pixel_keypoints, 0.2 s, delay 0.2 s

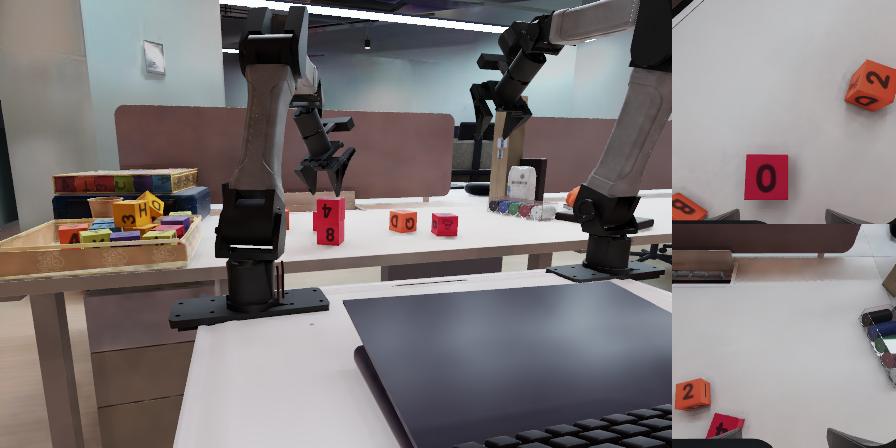R 385 -219 964, -20 51 84, 96 -5 26, 74. L -29 -81 968, 35 74 58, 78 11 -61, 74. Camera 212, 0 -98 -19

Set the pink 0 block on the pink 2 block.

R679322480633376487667376484 L470390507501452511475449505
